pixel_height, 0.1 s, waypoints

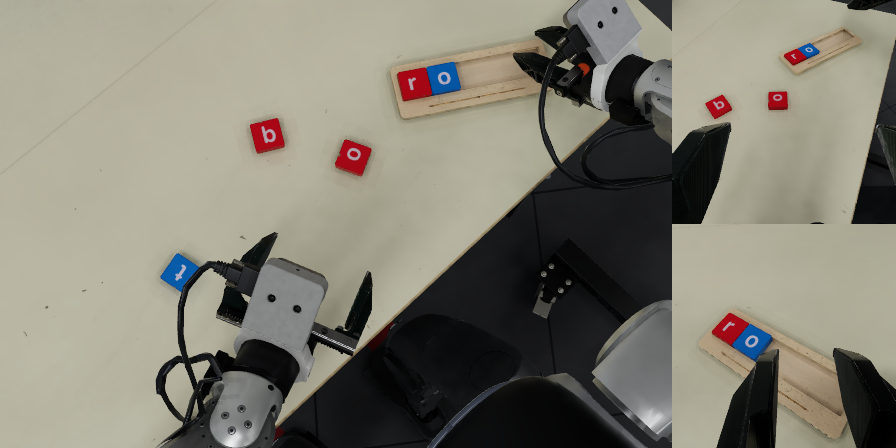R 200 752 349, -63 53 57, 70 7 71, 32. L -16 681 117, 34 47 81, 92 1 -39, 84. Camera 845, 0 98 22, 100 0 0

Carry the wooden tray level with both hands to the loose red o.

R536048089500506499499 L329250158499500500500
